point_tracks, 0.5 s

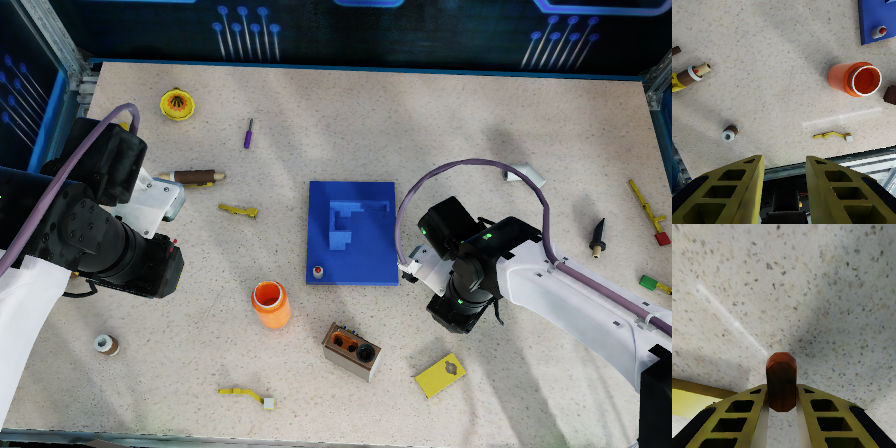R 181 135 802, -1 43 90, 63 -70 34, 15. L -220 58 623, 4 28 96, 97 22 -11, 26. Camera 826, 1 -43 -90
0: (471.8, 286.7, 0.694)
1: (446.6, 320.4, 0.796)
2: (459.3, 303.0, 0.808)
10: (106.3, 248.7, 0.508)
11: (170.6, 276.6, 0.621)
12: (135.0, 267.8, 0.626)

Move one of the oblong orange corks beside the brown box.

0: (453.6, 302.2, 0.667)
1: (431.2, 329.1, 0.774)
2: (441.3, 321.2, 0.779)
10: (106.4, 248.5, 0.508)
11: (170.2, 276.5, 0.621)
12: (135.4, 267.9, 0.626)
